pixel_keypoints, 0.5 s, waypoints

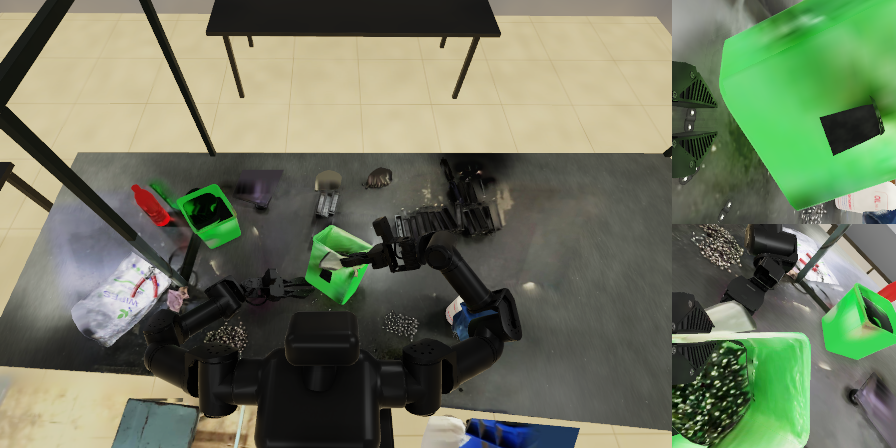R 28 127 1196, -78 19 59, 50 -37 78, 6. L -101 249 1373, 88 4 47, 21 85 -48, 22. Camera 1338, 1 -49 -87

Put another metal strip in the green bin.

R538549501507559504509556497 L443597494472599498471592491
